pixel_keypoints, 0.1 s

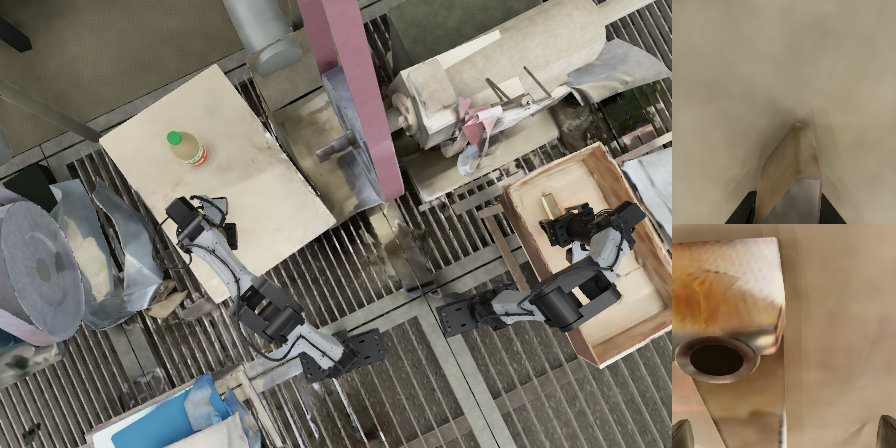R 550 -14 1467, -21 -26 94, -90 42 -9, 71. L -284 42 1469, 2 9 100, 100 -9 -2, 19. Camera 1487, 0 -7 -100

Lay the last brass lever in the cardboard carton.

R763505446752471450715498452 L372519462388521466380522466
